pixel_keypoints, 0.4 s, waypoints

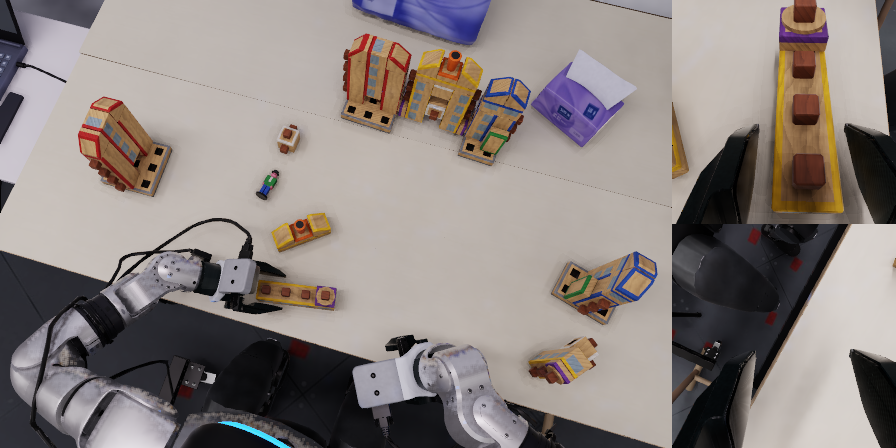R 84 204 722, -28 26 92, -22 -96 20, 55. L -95 108 830, 86 24 46, -11 95 -29, 49. Camera 857, 0 -29 -96

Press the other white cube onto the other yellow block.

R570690528532736517523652520 L355572473426630472433561475
